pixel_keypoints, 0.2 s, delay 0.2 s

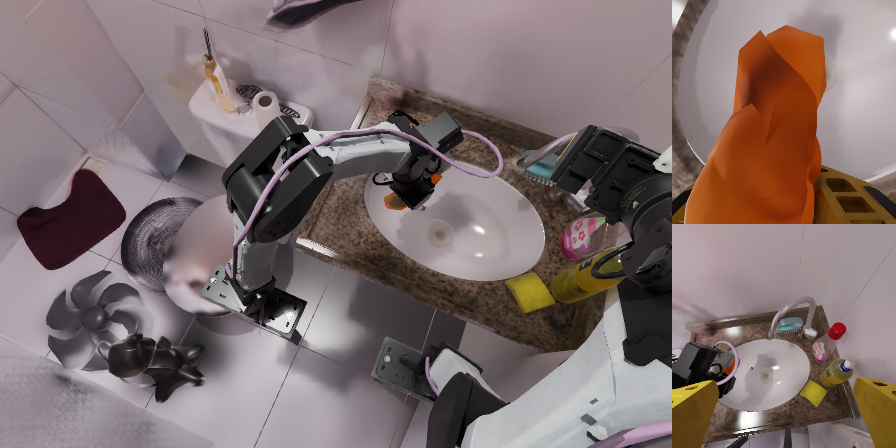R 305 -49 397, 41 -39 83, 85 49 -19, 94. L 156 -68 833, 21 23 95, 63 71 -31, 33. Camera 814, 0 -36 -93

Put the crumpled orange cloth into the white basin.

R834496500744390500853468500 L587450569592479564586469552
